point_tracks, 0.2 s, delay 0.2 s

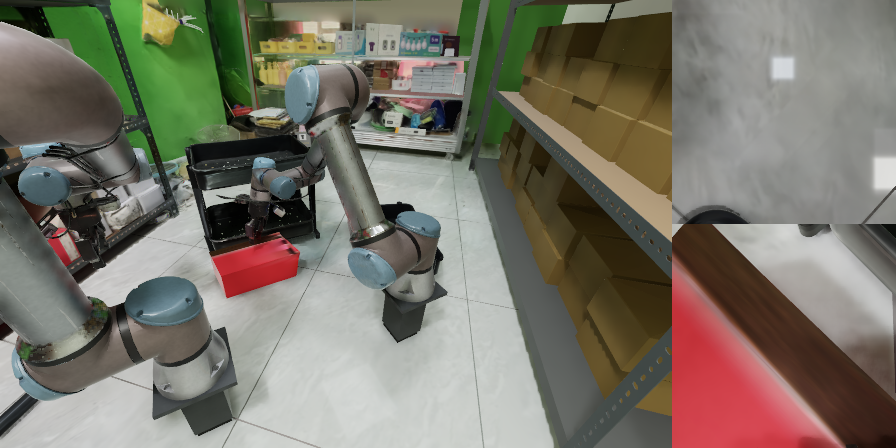R -319 60 1177, -21 90 39, 25 -34 91, 42. L -638 94 817, 0 85 53, 44 47 -76, 87. Camera 835, 0 -85 -53
0: (258.6, 211.6, 1.130)
1: (251.3, 242.3, 1.149)
2: (259.1, 236.3, 1.205)
10: (83.4, 221.0, 0.753)
11: (100.1, 269.9, 0.776)
12: (106.0, 247.9, 0.857)

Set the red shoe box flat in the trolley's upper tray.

0: (267.7, 209.8, 1.120)
1: (259.0, 240.5, 1.139)
2: (258.8, 232.4, 1.191)
10: (83.3, 221.0, 0.753)
11: (100.1, 269.9, 0.776)
12: (106.0, 247.8, 0.857)
